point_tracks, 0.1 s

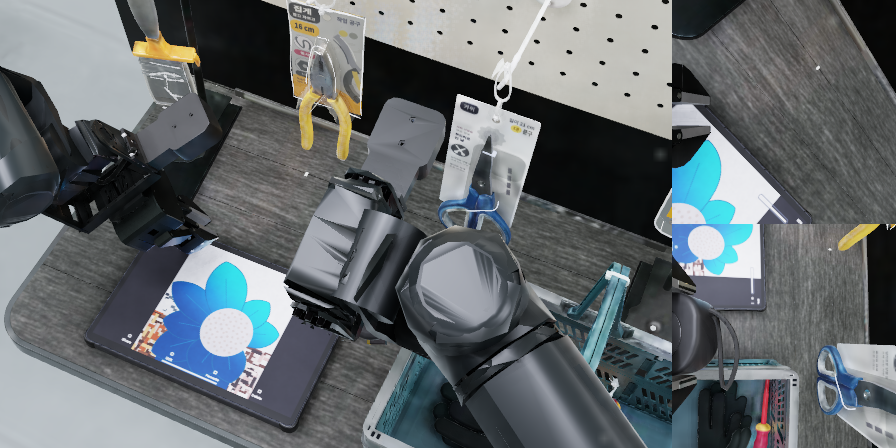R 30 67 823, 12 25 96, 91 36 -21, 59. L -152 7 1044, 46 28 84, 40 78 -48, 16. Camera 943, 0 -54 -84
0: (356.9, 273.1, 0.708)
1: (329.6, 284.2, 0.832)
2: (413.2, 318.1, 0.815)
10: (127.5, 196.2, 0.943)
11: (203.1, 243.0, 1.036)
12: (192.1, 217.1, 1.053)

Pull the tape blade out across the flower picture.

0: (319.9, 264.5, 0.723)
1: (319.5, 287.6, 0.842)
2: (346.8, 319.2, 0.830)
10: (125.8, 215.6, 0.929)
11: (205.4, 267.7, 1.015)
12: (201.8, 241.7, 1.031)
